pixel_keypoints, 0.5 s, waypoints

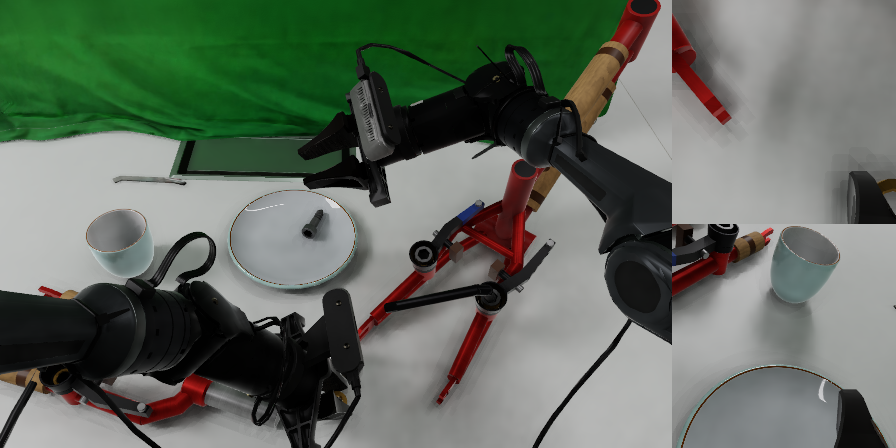R -28 -70 579, -91 29 29, -18 -92 35, 34. L 2 192 531, 53 50 69, 15 74 -65, 23. Camera 536, 3 -67 -75

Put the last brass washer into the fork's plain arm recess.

R571362498480444500473386500 L419693459494775466489722462
